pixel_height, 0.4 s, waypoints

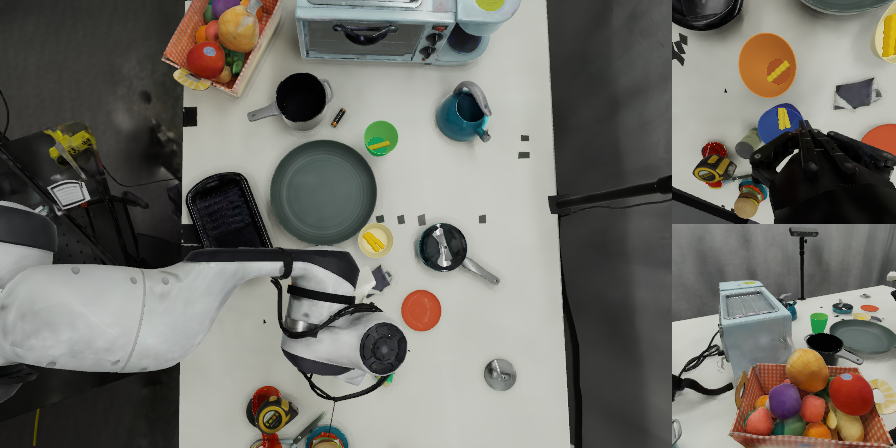R 23 869 -147, -13 99 -5, 92 14 36, 3. Camera 938, 0 100 7, 100 0 0

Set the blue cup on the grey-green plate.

R344316167500500500497
